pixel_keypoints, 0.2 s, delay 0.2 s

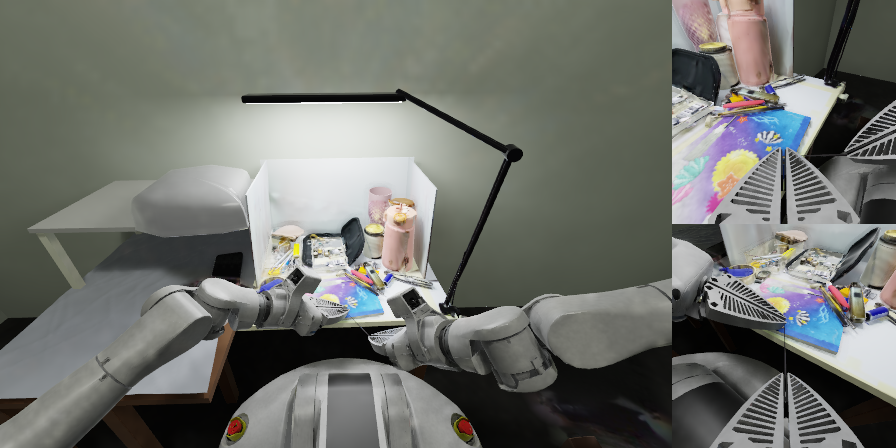R 89 269 629, -39 35 85, 82 -29 49, 2. L 19 223 691, 67 25 69, 58 41 -71, 3. Base. Camera 567, -1 -86 -51

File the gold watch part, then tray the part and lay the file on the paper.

R567673497535676500540671495 L472628500509633504506627496 B500500500
